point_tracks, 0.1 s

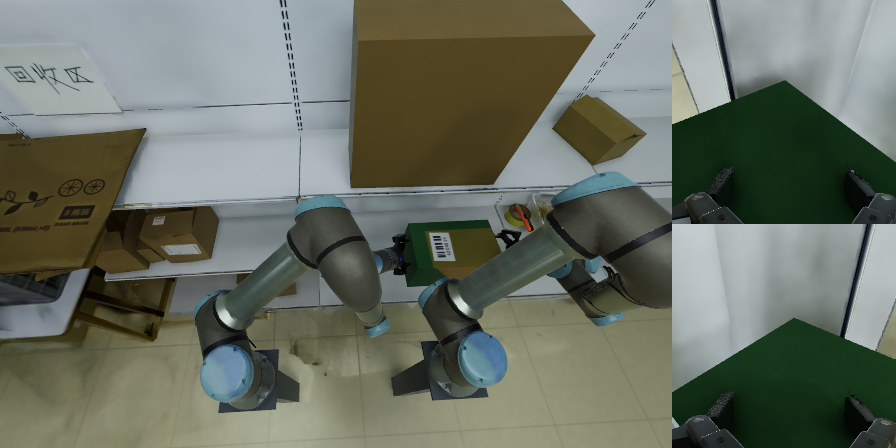R 605 92 1149, -53 -7 84, 5 99 11, 88. L 281 108 1145, 61 -8 79, -5 -100 -7, 88. Camera 1757, -1 -53 -85
0: (523.8, 252.1, 1.048)
1: (491.0, 234.0, 1.143)
2: (490.8, 261.1, 1.155)
10: (394.3, 257.0, 1.050)
11: (407.8, 238.0, 1.141)
12: (408.6, 265.4, 1.149)

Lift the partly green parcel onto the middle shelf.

0: (524.2, 248.8, 1.055)
1: (491.5, 231.1, 1.151)
2: (491.3, 258.1, 1.162)
10: (396.8, 253.6, 1.056)
11: (410.2, 234.9, 1.147)
12: (411.0, 262.2, 1.154)
